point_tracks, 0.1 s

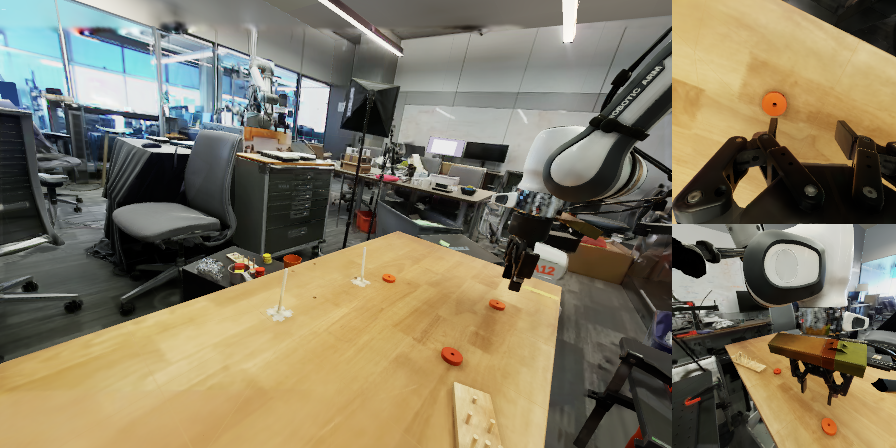R 415 137 642, -11 95 28, -35 23 -91, 60. Camera 359, 13 -95 -30
0: (526.6, 234.1, 0.608)
1: (507.1, 275.0, 0.678)
2: (515.2, 289.2, 0.606)

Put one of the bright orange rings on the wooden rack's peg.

0: (519.4, 242.8, 0.643)
1: (500.2, 280.2, 0.716)
2: (507.9, 294.8, 0.643)
